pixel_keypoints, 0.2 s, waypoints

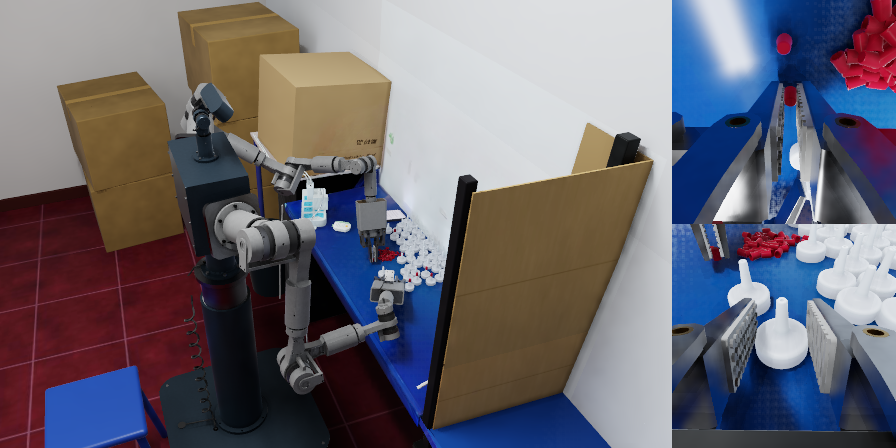R 174 179 1954, 14 -15 98, 99 9 -12, 29. L 125 112 2048, 5 96 29, 98 -11 18, 7. Camera 1275, 0 -83 -56

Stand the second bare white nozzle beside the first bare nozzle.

R552597500547582500560584500 L535502501539552500534553501
